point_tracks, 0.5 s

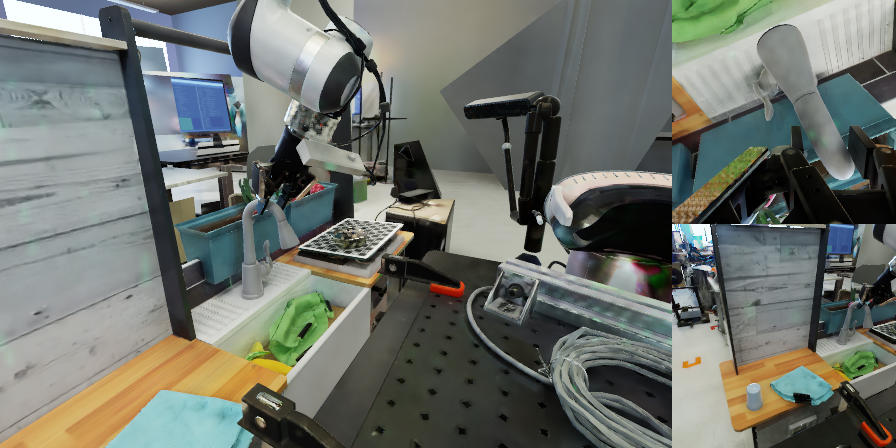R -130 -31 649, -46 78 42, -68 -1 -74, 36. Camera 373, 0 -95 -31
0: (295.0, 155.4, 0.599)
1: (281.4, 209.0, 0.669)
2: (258.1, 207.8, 0.628)

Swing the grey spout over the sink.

0: (298.4, 153.4, 0.607)
1: (280.9, 205.8, 0.674)
2: (261.5, 206.5, 0.628)
